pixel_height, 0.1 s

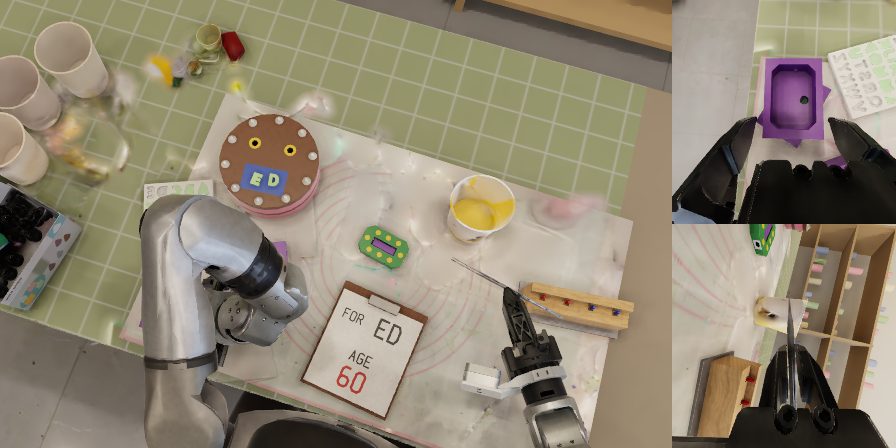R 216 833 125, -21 19 96, -22 -97 15, 8. L -183 886 106, -56 82 12, 25 2 97, 79. Camera 924, 0 97 25, 100 0 0

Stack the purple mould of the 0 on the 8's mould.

R509297091500500500492 L198318042500500500501
